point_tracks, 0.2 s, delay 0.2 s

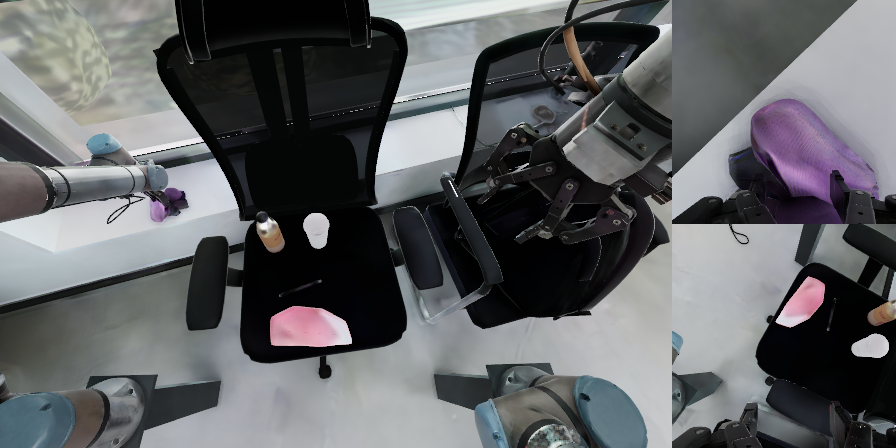R 224 -12 354, -18 48 86, -58 -76 31, 61. L -697 -90 1065, -1 48 88, -90 -40 21, 56. Camera 950, 0 -47 -88
0: (597.0, 150.1, 0.251)
1: (529.4, 239.0, 0.342)
2: (482.2, 193.1, 0.366)
10: (141.8, 182.9, 0.959)
11: (153.6, 197.8, 1.073)
12: (168.1, 205.0, 1.057)

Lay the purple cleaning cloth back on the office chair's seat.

0: (596.8, 150.2, 0.251)
1: (529.4, 239.1, 0.342)
2: (482.2, 193.2, 0.367)
10: (143.0, 183.6, 0.965)
11: (154.7, 198.2, 1.079)
12: (169.1, 205.3, 1.063)
